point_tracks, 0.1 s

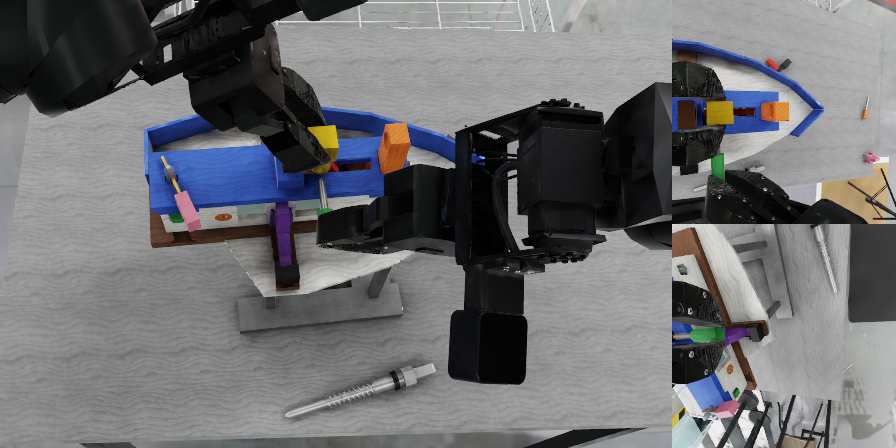R -3 15 653, -58 16 80, -82 -13 -56, 15. L -15 -74 658, 43 32 85, 11 91 -40, 24. Camera 867, 8 -40 -91
0: (421.5, 218.1, 0.557)
1: (348.5, 242.4, 0.663)
2: (317.5, 237.8, 0.643)
10: (250.6, 80.1, 0.557)
11: (321.9, 164.2, 0.650)
12: (317.1, 123.4, 0.667)

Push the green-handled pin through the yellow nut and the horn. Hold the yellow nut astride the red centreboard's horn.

0: (421.0, 218.1, 0.557)
1: (341.6, 241.7, 0.659)
2: (323.8, 239.1, 0.647)
10: (250.5, 80.7, 0.557)
11: (320.4, 153.3, 0.655)
12: (318.3, 134.6, 0.663)
